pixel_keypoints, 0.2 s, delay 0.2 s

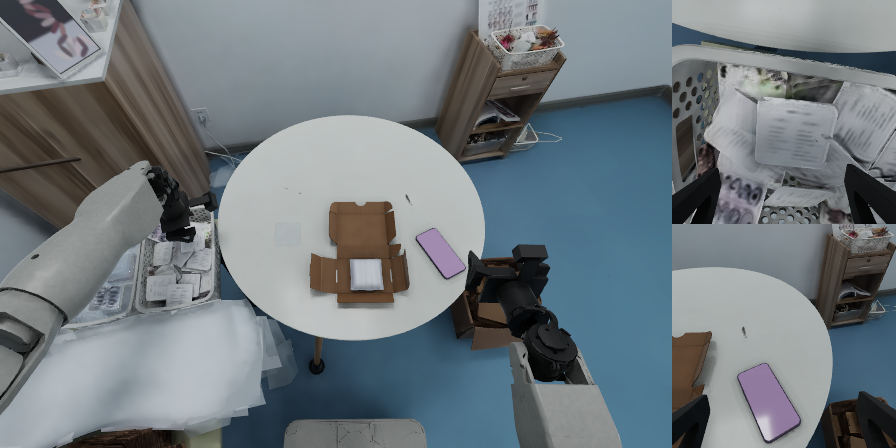R 317 65 661, 2 -61 79, 100 2 -2, 89. L -401 10 888, -4 47 88, 35 83 -43, 75. Base. Camera 834, 0 -52 -85

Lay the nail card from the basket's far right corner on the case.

R682621500 L335482522355537518352497517 B500500500
